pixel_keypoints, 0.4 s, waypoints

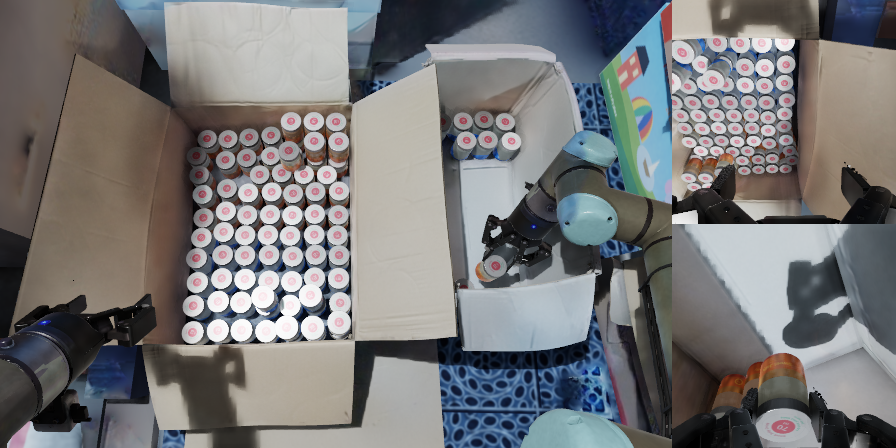R 344 78 956, -24 65 73, 87 47 -14, 45. L -306 108 628, 2 -23 97, -100 0 2, 88. Camera 1073, -1 -27 -96

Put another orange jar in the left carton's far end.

R697424344654484364666495368
